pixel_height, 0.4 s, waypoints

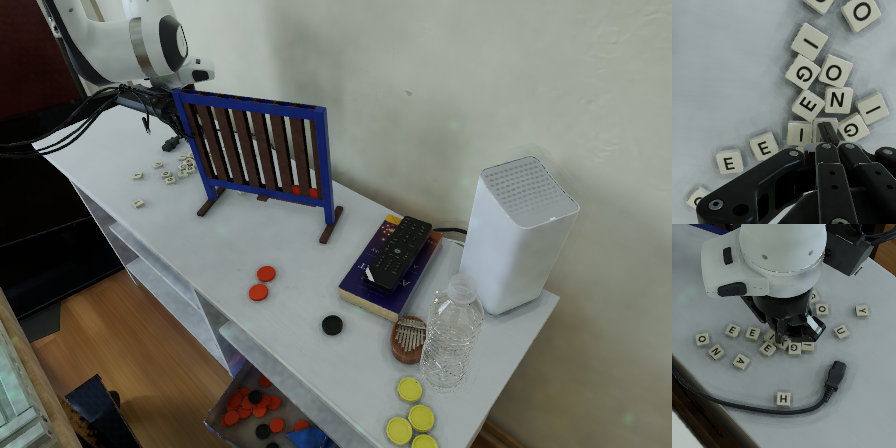R -352 538 831, 1 100 -1, -85 1 53, 0. Camera 563, -4 69 72, 100 5 0

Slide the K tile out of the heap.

R200156005500500500499
